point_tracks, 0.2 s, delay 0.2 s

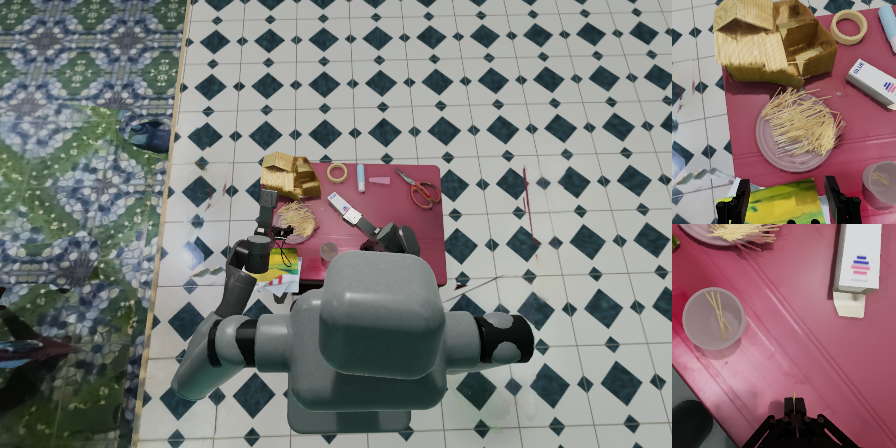R 95 76 1316, -27 13 95, 66 -70 28, 1. L -186 9 1218, 8 -26 96, 99 14 -4, 70. Camera 1344, 0 -32 -95
0: (377.0, 243.4, 1.202)
1: (362.0, 248.6, 1.314)
2: (365.8, 244.2, 1.319)
10: (267.5, 237.9, 1.103)
11: (291.1, 228.7, 1.216)
12: (262.9, 224.7, 1.220)

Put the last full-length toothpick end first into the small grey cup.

0: (362.0, 248.7, 1.188)
1: (339.3, 247.4, 1.286)
2: (342.5, 242.6, 1.292)
